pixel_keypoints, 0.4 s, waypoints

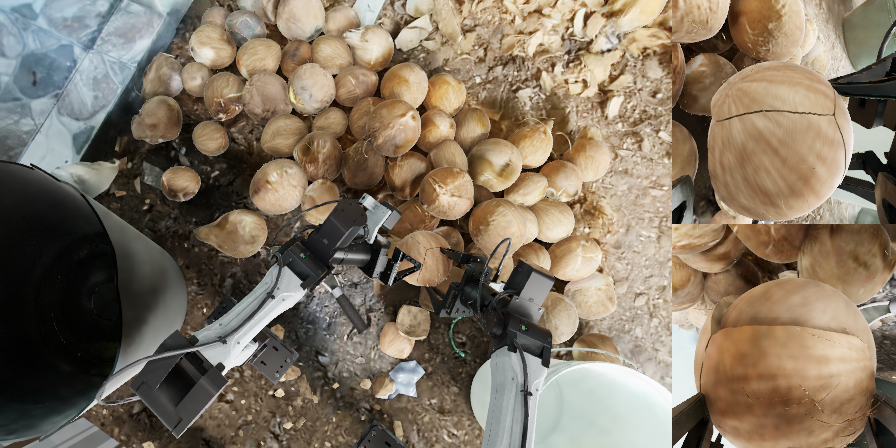R 203 90 829, -48 -39 78, -29 92 28, 81. L 123 60 824, 85 11 52, 46 35 -82, 98. Camera 1099, 0 -16 -99

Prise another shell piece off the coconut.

R648617497607548504597587490 L521548522590574517553536521
